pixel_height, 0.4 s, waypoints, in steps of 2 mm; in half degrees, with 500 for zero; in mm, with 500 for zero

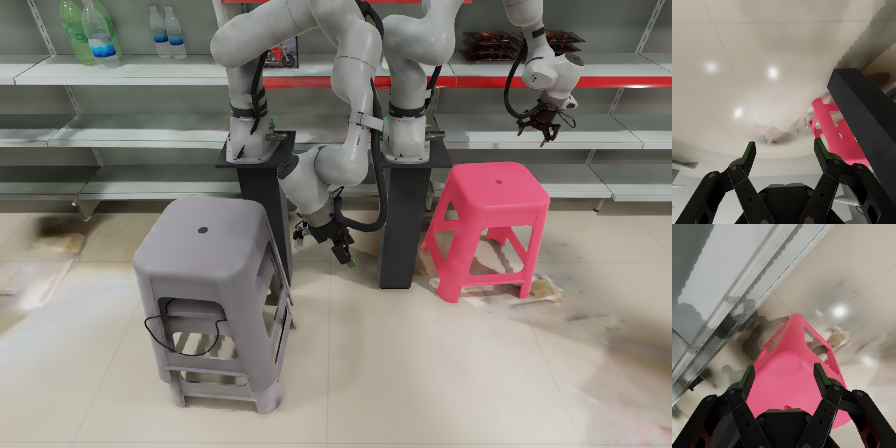R 769 786 1453, -8 98 18, 75 17 -64, 86. L 46 816 838, 48 88 1, -3 0 100, 86. Camera 1349, 0 64 77, 100 0 0

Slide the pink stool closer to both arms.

R524158243500500500500 L353255267500500500500
